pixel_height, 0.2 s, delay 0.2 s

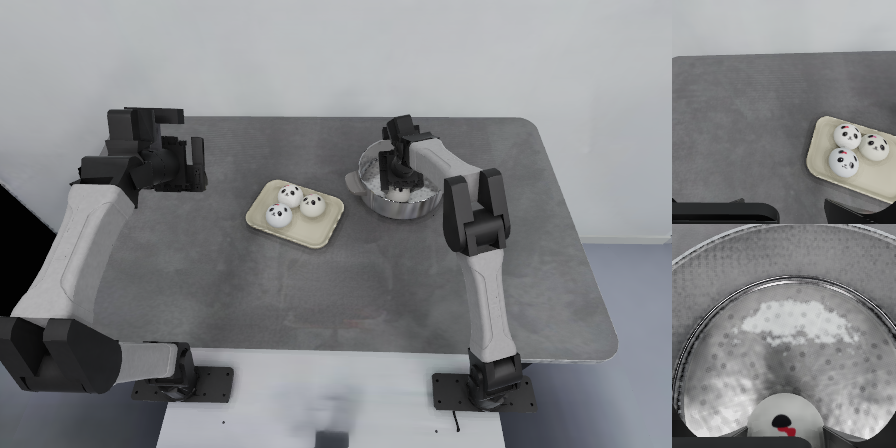R 155 839 683, -2 89 46, 100 -1 6, 58. L -316 606 526, 4 65 75, 100 1 -6, 74. Camera 866, -1 82 57, 100 2 0

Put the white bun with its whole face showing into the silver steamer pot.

R400191028500500500495 L187182259500500500500
